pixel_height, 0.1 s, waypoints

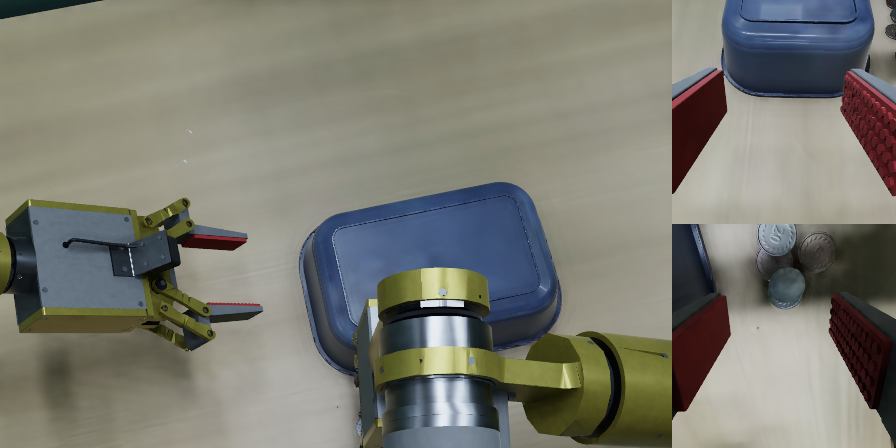R 33 898 157, -7 100 -1, 6 -1 -100, 51. L -83 849 268, 73 66 17, 22 0 -97, 57. Camera 952, 0 94 35, 100 0 0

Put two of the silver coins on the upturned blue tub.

R366415046500500500501 L238280099498500499499
